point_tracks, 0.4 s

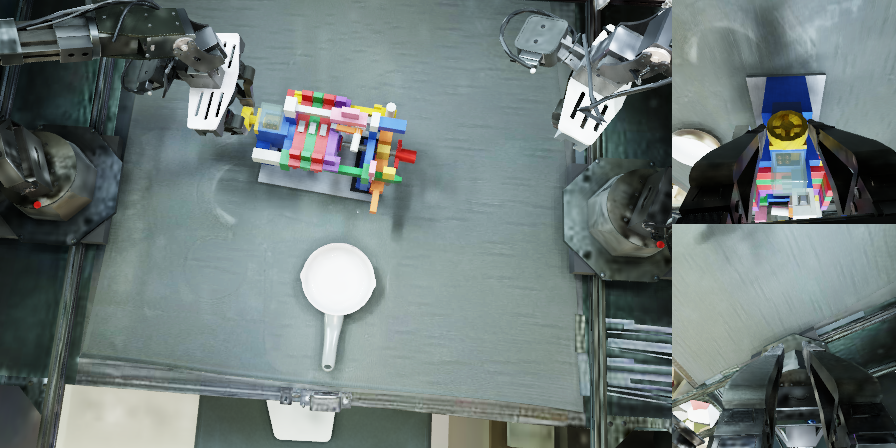R 298 -141 819, -11 17 98, 48 -85 21, 16. L -138 -163 961, 21 30 93, 18 -95 27, 36. Camera 1031, 0 -23 -97
0: (613.4, 80.4, 0.701)
1: (557.5, 127.9, 0.815)
2: (568.7, 105.7, 0.822)
10: (215.8, 77.1, 0.849)
11: (250.0, 101.4, 0.968)
12: (242.2, 134.2, 0.953)

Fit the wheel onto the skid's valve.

0: (613.6, 80.1, 0.701)
1: (557.6, 127.7, 0.815)
2: (568.8, 105.5, 0.822)
10: (215.9, 77.2, 0.849)
11: (251.3, 95.9, 0.971)
12: (240.8, 139.8, 0.951)
